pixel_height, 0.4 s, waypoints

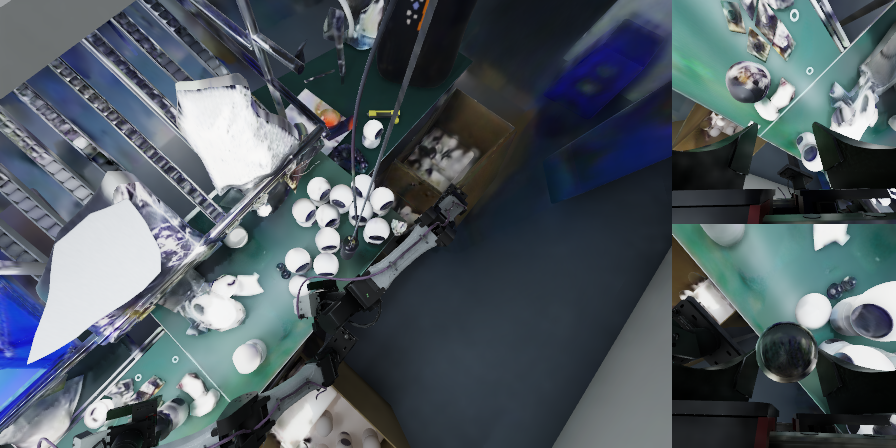R -47 892 -46, -66 74 -9, -16 -3 99, 81. L -478 811 -334, -40 91 9, -4 -12 99, 86. Camera 1114, 0 97 23, 100 0 0

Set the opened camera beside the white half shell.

R320304237498499503475 L156417303500500500501
